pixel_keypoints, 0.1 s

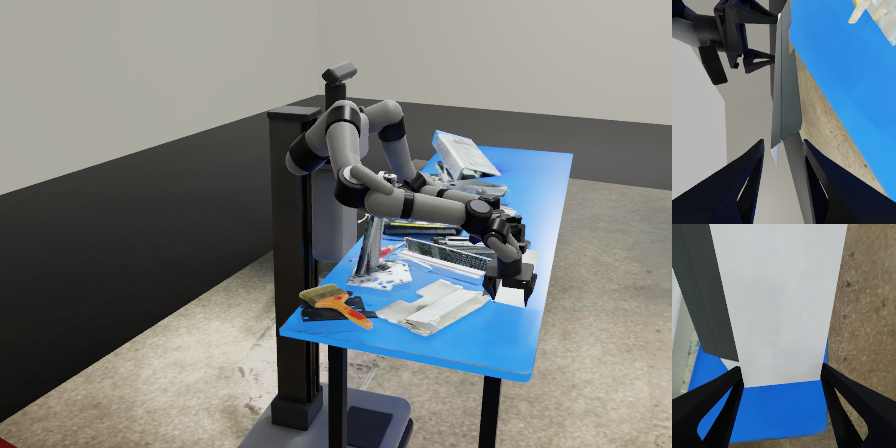R 418 181 1671, 15 83 53, 91 9 -40, 70. L 486 72 1847, 14 57 -81, 4 81 58, 37. Base. Camera 830, 0 -94 -34

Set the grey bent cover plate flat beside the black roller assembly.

R672552500662610495683614505 L668503497682556498684526496 B500500500
